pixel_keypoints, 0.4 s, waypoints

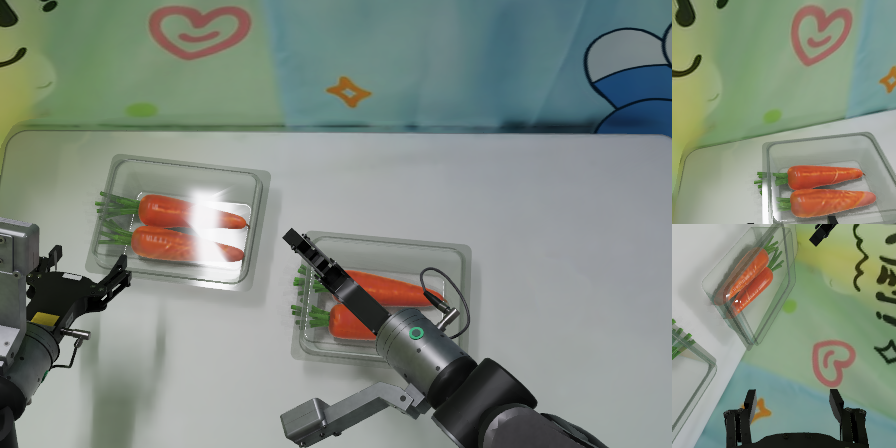R -26 36 818, -59 -51 62, -40 -49 -78, 70. L -288 43 875, 13 -54 84, 98 18 -3, 70. Camera 988, 0 -35 -94

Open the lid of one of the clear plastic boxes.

R466683574449610575393576595
